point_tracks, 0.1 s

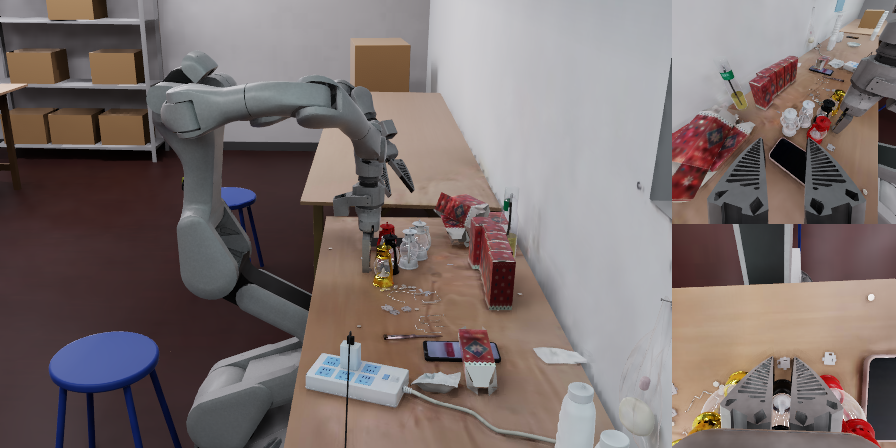R 86 115 1975, -1 94 34, 10 -34 94, 33. L 194 -103 2127, 36 87 -34, -86 18 -48, 75. Camera 804, 0 -94 -34
0: (367.2, 224.9, 1.934)
1: (365.8, 268.6, 1.950)
2: (366.9, 261.2, 2.000)
10: (384.4, 157.2, 2.168)
11: (386.9, 192.5, 2.105)
12: (412.4, 187.7, 2.150)

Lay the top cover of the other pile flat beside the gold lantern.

0: (367.2, 221.8, 1.931)
1: (365.7, 265.8, 1.946)
2: (366.8, 258.1, 1.998)
10: (384.4, 157.3, 2.168)
11: (386.8, 192.6, 2.105)
12: (412.4, 187.8, 2.150)
